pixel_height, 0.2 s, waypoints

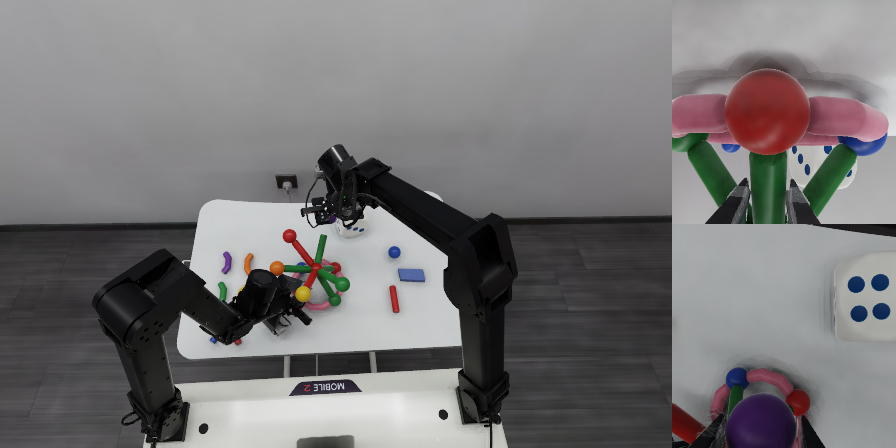R -17 737 497, -28 92 29, 94 20 29, 33. L -80 868 379, 56 61 56, -70 0 71, 17. Camera 925, 0 84 54, 100 1 0

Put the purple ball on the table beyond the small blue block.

R346223160504503498467 L305287057500500500483
